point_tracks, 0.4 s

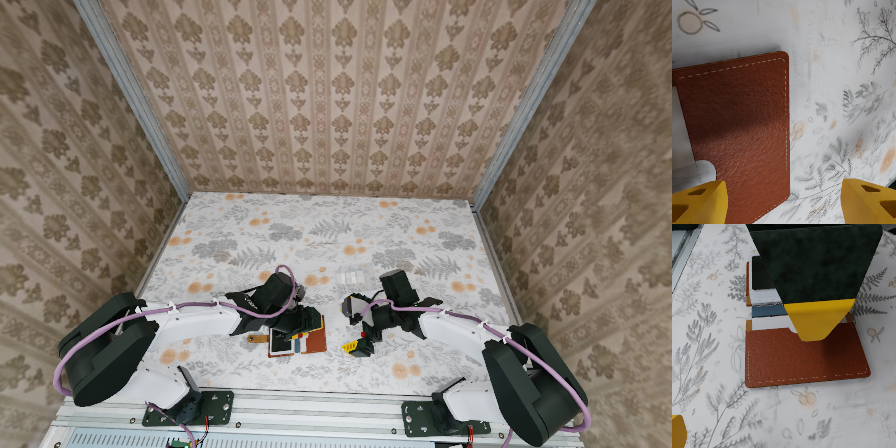R 25 269 769, -85 36 39, -3 -76 65, 92. L -67 282 801, 63 45 63, 77 -47 -43, 50. Camera 837, 1 -65 -76
0: (388.0, 316.5, 0.723)
1: (346.8, 350.1, 0.733)
2: (344.8, 307.4, 0.806)
10: (277.6, 317.2, 0.725)
11: (320.8, 324.1, 0.786)
12: (301.9, 332.3, 0.816)

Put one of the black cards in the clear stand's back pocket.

0: (388.0, 316.5, 0.722)
1: (346.9, 350.3, 0.732)
2: (344.8, 307.3, 0.806)
10: (256.9, 315.2, 0.702)
11: (302.2, 327.1, 0.757)
12: (285.3, 327.8, 0.797)
